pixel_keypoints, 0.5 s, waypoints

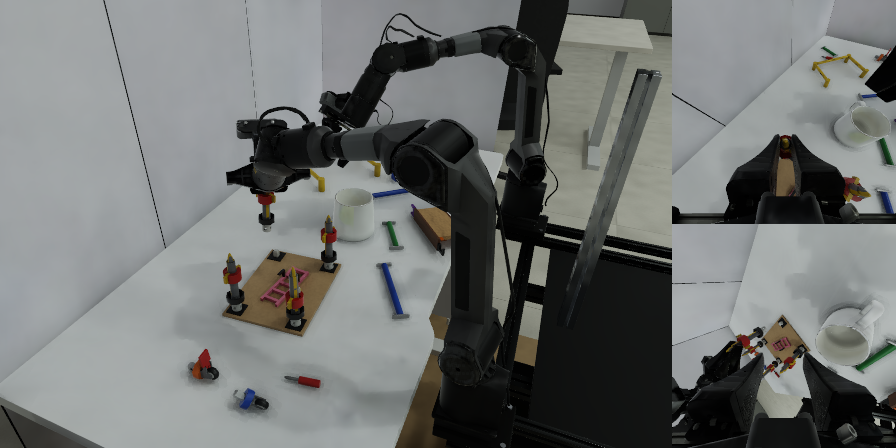R -7 -141 1048, -49 86 10, 74 35 58, 49. L -132 -74 958, -21 17 96, 97 -9 22, 14. Camera 643, 0 -84 -55

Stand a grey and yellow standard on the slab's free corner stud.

R525321500483386498510409502 L436438517440460514429461519
